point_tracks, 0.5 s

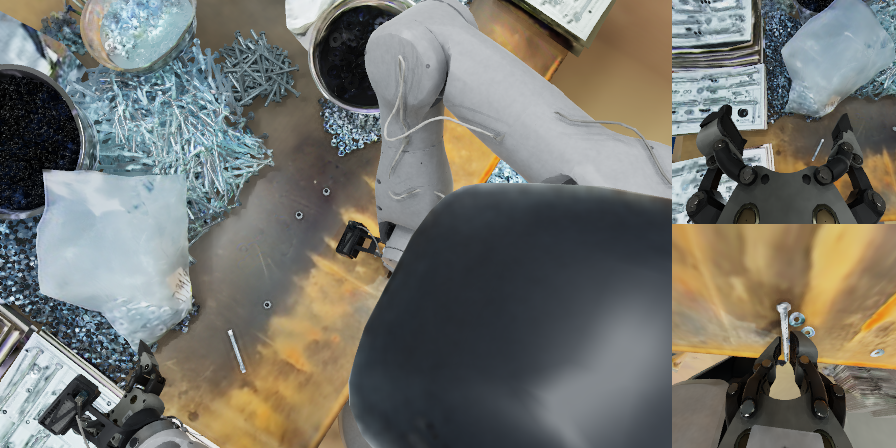R 127 78 1063, 0 21 98, 42 -89 19, 11. L -338 233 783, -65 -36 67, 61 -77 18, 121. Camera 1071, 0 -21 -98
0: (406.2, 253.1, 0.946)
1: (395.2, 268.9, 1.060)
2: (401.2, 255.4, 1.066)
10: (143.7, 428.2, 0.703)
11: (143.2, 340.6, 0.795)
12: (79.1, 417.7, 0.771)

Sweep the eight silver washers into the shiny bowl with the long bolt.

0: (422.9, 214.4, 0.960)
1: (410.6, 232.7, 1.075)
2: (416.0, 222.3, 1.080)
